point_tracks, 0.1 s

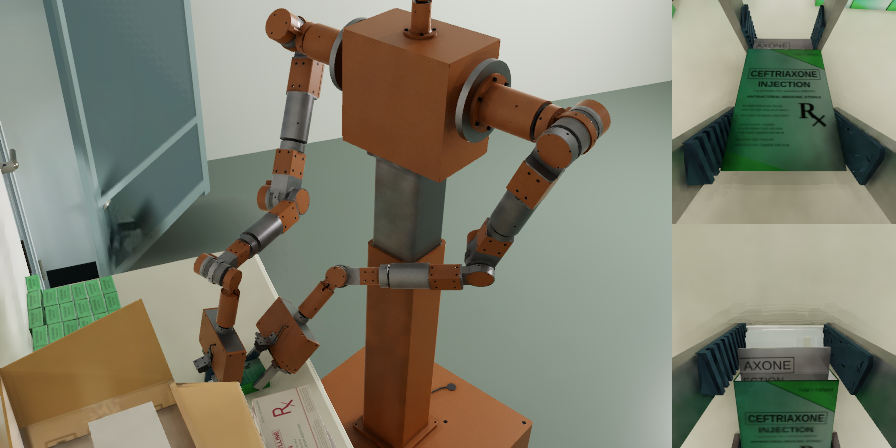R -267 359 1743, -20 86 48, -43 -51 74, 59. L -183 333 1775, -64 76 14, -43 -51 75, 67. Base. Camera 1303, 0 -83 -56
0: (222.0, 344.2, 1.686)
1: (220.9, 399.0, 1.714)
2: (209.5, 375.1, 1.773)
10: (288.0, 333.0, 1.757)
11: (247.6, 359.9, 1.807)
12: (261.3, 385.1, 1.742)
base: (0.000, 0.000, 0.000)

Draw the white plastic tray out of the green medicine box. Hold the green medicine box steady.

0: (222.0, 344.1, 1.686)
1: (220.7, 398.6, 1.715)
2: (209.7, 375.4, 1.772)
10: (288.0, 333.0, 1.757)
11: (247.7, 360.3, 1.806)
12: (261.1, 384.7, 1.743)
